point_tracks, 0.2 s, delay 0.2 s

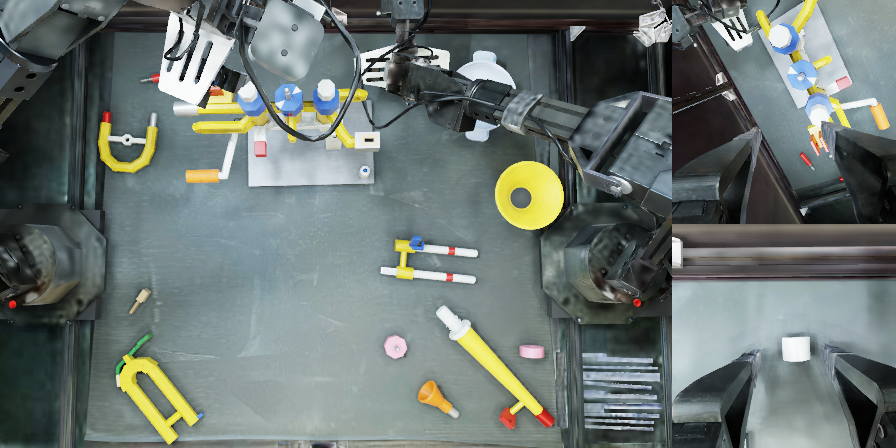R 100 -285 869, -5 -43 90, 100 -4 4, 47. L -89 -184 516, 26 0 97, -38 92 11, 48. Camera 857, 2 -8 -100
0: (403.9, 74.3, 0.761)
1: (373.4, 64.6, 0.868)
2: (410.6, 63.6, 0.870)
10: (189.2, 0.3, 0.400)
11: (240.1, 80.5, 0.520)
12: (263.4, 19.4, 0.513)

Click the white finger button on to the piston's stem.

0: (404.0, 75.0, 0.767)
1: (375.2, 65.4, 0.874)
2: (409.9, 64.6, 0.877)
10: (189.2, 0.1, 0.400)
11: (240.3, 80.8, 0.519)
12: (263.9, 18.7, 0.512)
